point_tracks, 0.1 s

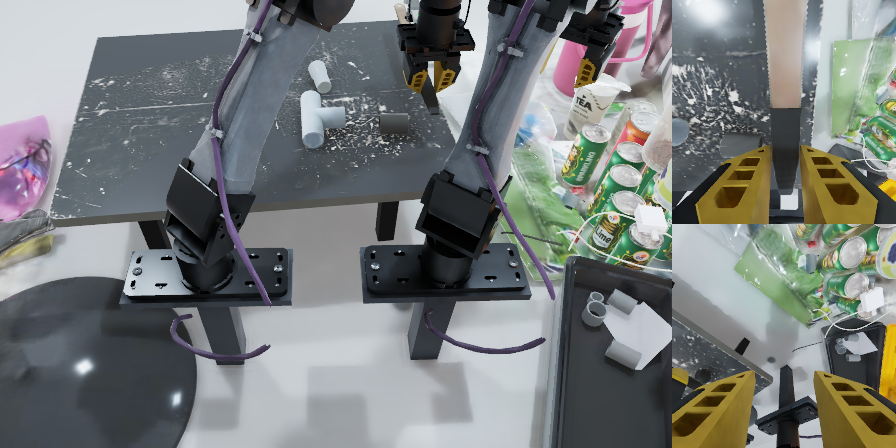R 318 -215 782, -1 65 76, 80 46 -38, 46. L 142 -217 860, 0 63 78, 100 -7 7, 20. Camera 586, 1 -64 -77
0: (592.5, -11.2, 0.691)
1: (539.6, 63.6, 0.795)
2: (584.4, 80.1, 0.770)
10: (439.0, 12.7, 0.767)
11: (440.2, 83.6, 0.861)
12: (414.8, 85.1, 0.859)

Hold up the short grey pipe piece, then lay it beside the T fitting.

0: (603.0, -15.1, 0.686)
1: (548.6, 59.7, 0.791)
2: (593.7, 76.4, 0.766)
10: (437.8, 34.6, 0.798)
11: (432.2, 102.1, 0.891)
12: (420.0, 102.9, 0.889)
